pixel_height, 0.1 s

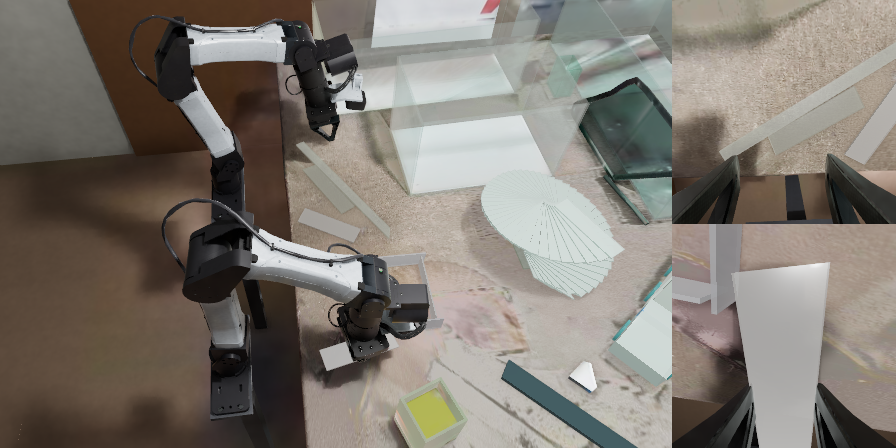R 44 1011 430, -5 100 0, 33 1 -94, 42. L -16 922 935, 24 97 2, 11 -1 -99, 60. Camera 1082, 0 81 58, 100 0 0

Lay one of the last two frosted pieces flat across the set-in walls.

R375327095500511493494 L329126160500500500499
